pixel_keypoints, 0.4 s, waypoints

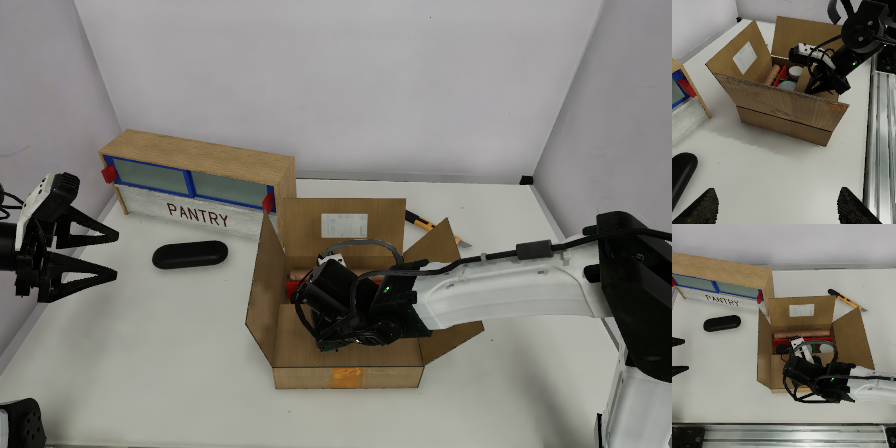R -5 163 701, -27 21 94, -93 18 -31, 0. L -302 40 547, 85 12 51, 33 63 -70, 74. Camera 678, 2 -74 -67

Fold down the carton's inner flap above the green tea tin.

R520647515506640514495644515 L159533500272586497275509502
